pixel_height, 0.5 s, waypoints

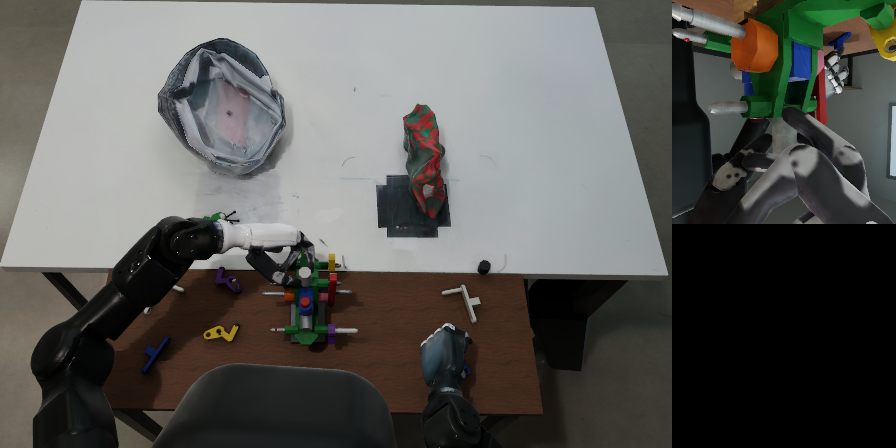R 223 1075 332, 22 97 13, -52 0 86, 22, tips -74 90 151, -80 135 161, -83 101 130, -110 121 131, -96 103 84. L -47 931 420, 69 27 -67, 70 -1 72, 20, tips 65 99 154, 69 143 159, 74 111 130, 101 133 132, 88 112 84. Camera 1102, 1 87 49, 100 -1 0

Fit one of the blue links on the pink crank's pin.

R456355015499501500478t500503499i501496499r500500500 L304276170500500500480t500500500i500499500m500500500
